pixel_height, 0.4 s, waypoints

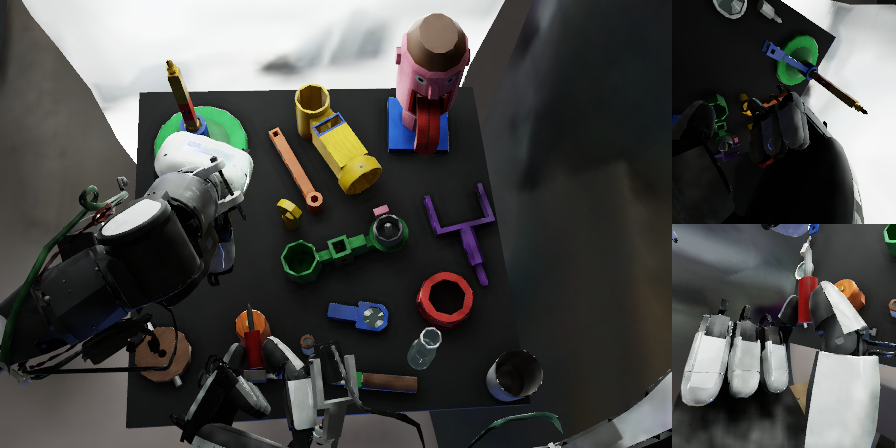R -80 697 140, -3 70 71, 99 -7 11, 14, tips 43 86 59, 44 47 64, 24 70 -1, 38 69 -17, 50 68 -32. L -130 713 272, 20 96 -21, -4 22 97, 43, tips 22 -101 77, 22 -31 79, 20 -72 15, 37 -71 4, 53 -69 -8. Camera 854, 0 93 37, 100 0 0

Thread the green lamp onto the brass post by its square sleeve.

R312346196488497495486t500500500i500500500 L214255133518488495515t500497500i500503500
